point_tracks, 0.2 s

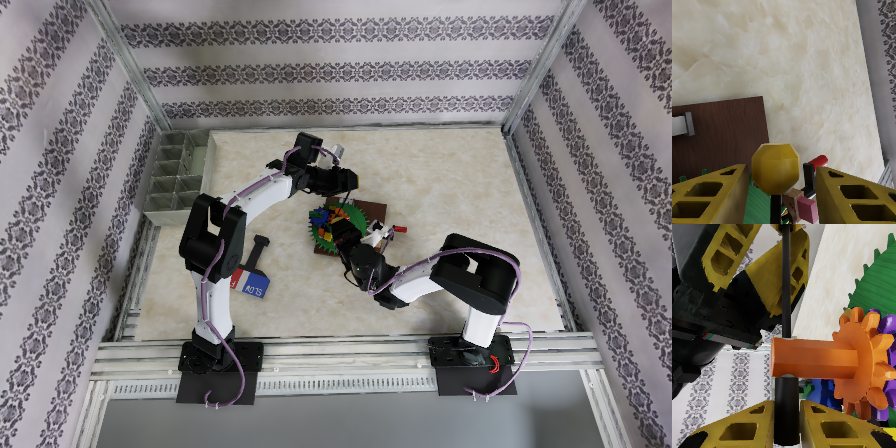R 2 -1 945, -41 -72 56, 16 55 82, 12. L 41 -101 998, 77 10 63, 64 -13 -76, 32. Camera 957, -1 -50 -87
0: (357.7, 259.8, 0.878)
1: (335.9, 220.0, 0.932)
2: (337.8, 226.8, 0.958)
10: (315.4, 179.0, 0.922)
11: (358.0, 184.6, 0.978)
12: (345.0, 188.6, 1.017)

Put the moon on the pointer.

0: (357.5, 260.6, 0.878)
1: (335.6, 222.2, 0.937)
2: (336.9, 226.5, 0.953)
10: (312.3, 177.4, 0.919)
11: (355.1, 182.9, 0.976)
12: (342.2, 187.0, 1.015)
